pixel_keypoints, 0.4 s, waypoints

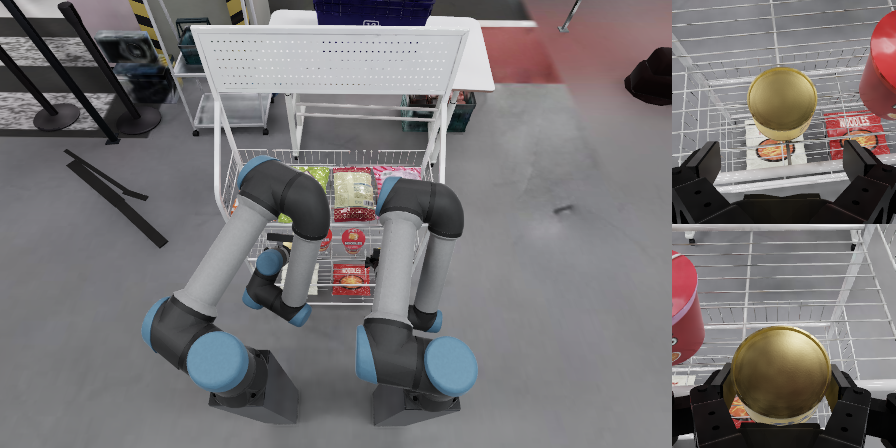R 177 129 1377, 5 -24 97, 100 5 -4, 59. L -187 104 1380, 6 -5 100, 99 9 -6, 85. Camera 1033, 0 -53 -85

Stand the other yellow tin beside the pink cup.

R549564502541547502551548503 L445547500466542500438538500
